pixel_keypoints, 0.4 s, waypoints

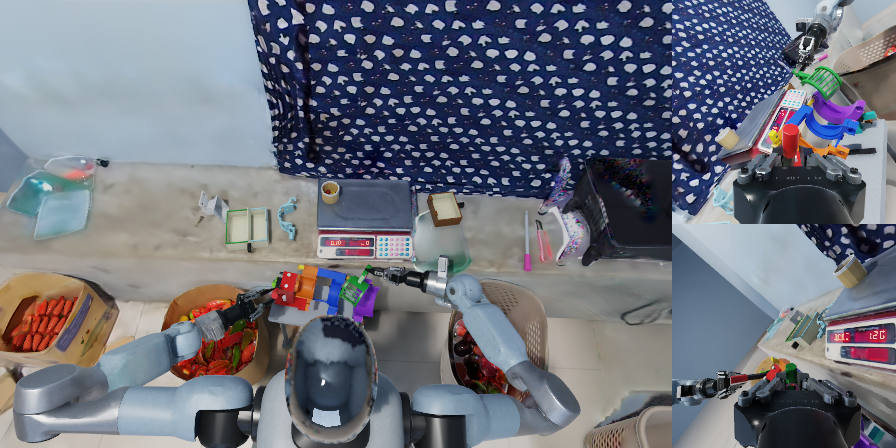R 105 145 1282, -93 -17 33, 35 -11 93, 16. L -190 213 1256, 77 -36 52, 31 93 18, 23. Camera 1334, 0 -52 -85

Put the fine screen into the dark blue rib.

R556576502518572501519569490 L406629500441609499438594501
